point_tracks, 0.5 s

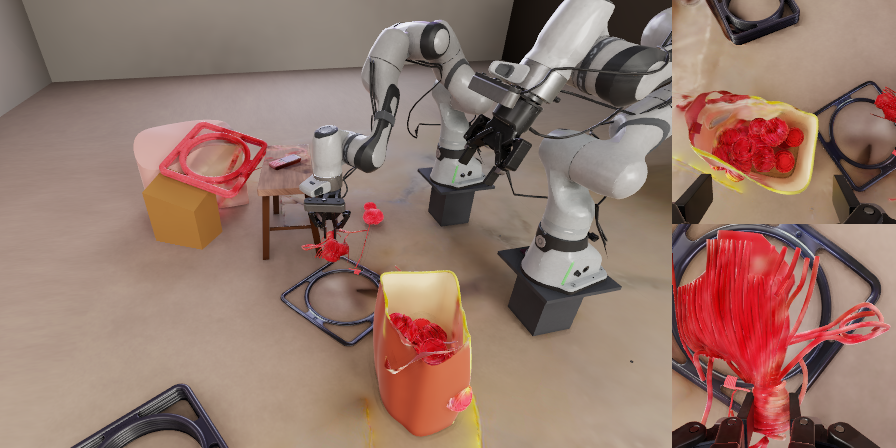R -19 34 1311, 2 85 53, -99 -5 12, 28. L 281 -103 817, -45 80 40, -27 -55 79, 88. Camera 935, 0 -84 -54
0: (329.1, 202.1, 1.248)
1: (337.4, 234.6, 1.308)
2: (323.0, 233.8, 1.314)
10: (510.1, 121.0, 0.769)
11: (459.7, 162.4, 0.860)
12: (488.6, 186.4, 0.775)

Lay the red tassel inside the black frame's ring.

0: (322.6, 224.6, 1.253)
1: (326.3, 255.0, 1.319)
2: (320.2, 255.2, 1.318)
